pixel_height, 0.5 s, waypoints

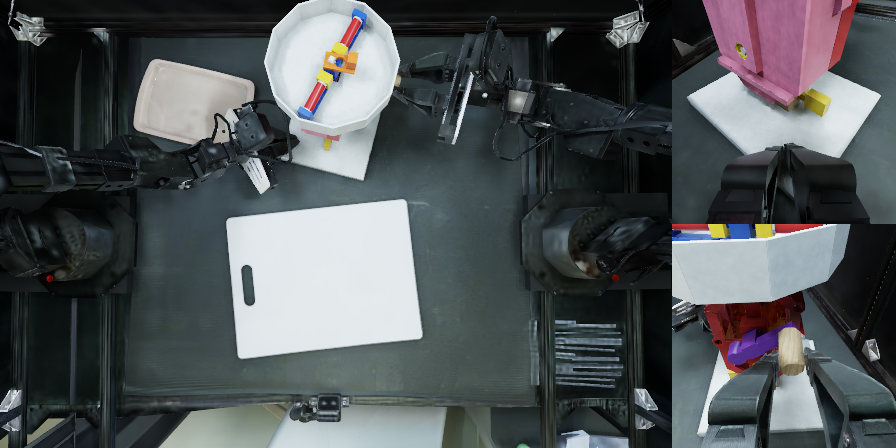R 98 524 233, -94 21 26, 26 1 96, 19. L -77 673 182, 76 53 38, 45 0 -90, 0. Camera 701, 1 100 3, 100 -1 0

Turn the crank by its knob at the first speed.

R392093132500500500481 L290144016498500504500
